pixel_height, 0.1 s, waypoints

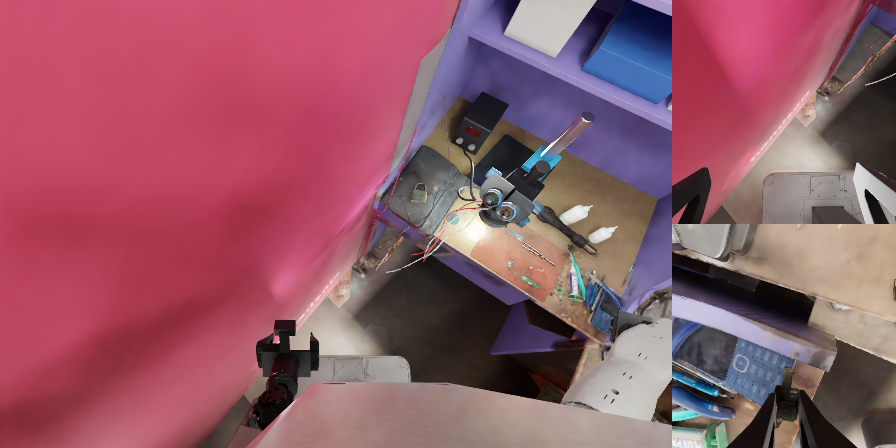R 754 927 71, 36 92 13, -26 23 -94, 14. L -103 831 52, 1 76 65, 100 0 -1, 89. Base. Camera 992, 0 92 38, 100 0 0

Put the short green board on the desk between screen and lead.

R620336060499495502496 L292338161501501499500 B500500500
